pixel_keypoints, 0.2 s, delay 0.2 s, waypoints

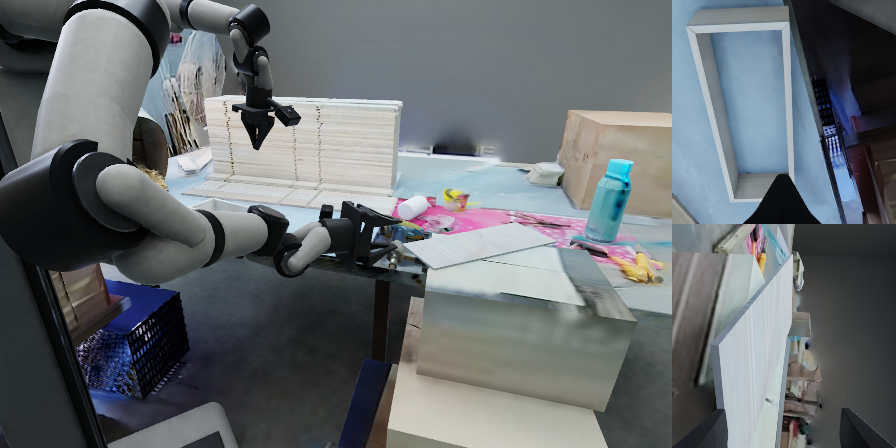R 99 17 669, 90 -2 43, 13 -94 -31, 45. L -187 -186 901, -15 87 47, -56 31 -77, 0. Camera 440, 0 -92 -39

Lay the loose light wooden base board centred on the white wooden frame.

R503557529564561515566518513 L423304500418383500424381500
